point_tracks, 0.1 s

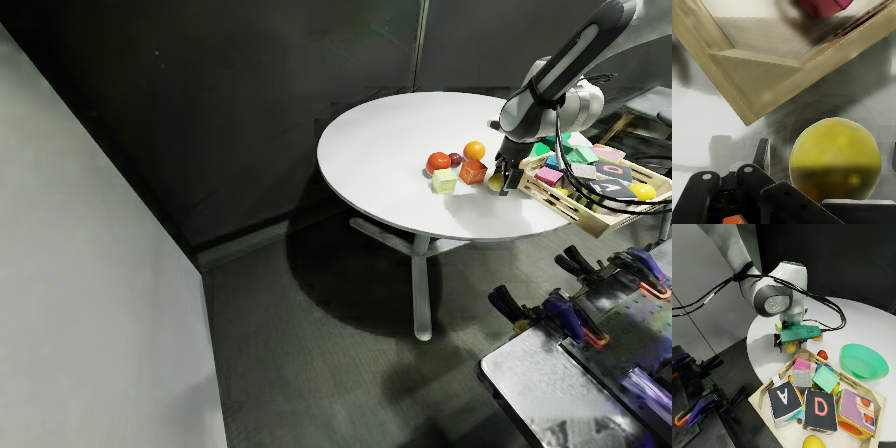R 499 -116 818, 8 69 71, -19 71 -67, 88. Camera 556, -7 -69 -72
0: (514.5, 151.4, 0.732)
1: (495.2, 175.8, 0.854)
2: (502.8, 197.6, 0.781)

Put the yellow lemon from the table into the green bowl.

0: (514.4, 151.2, 0.732)
1: (495.1, 176.0, 0.853)
2: (502.6, 197.0, 0.783)
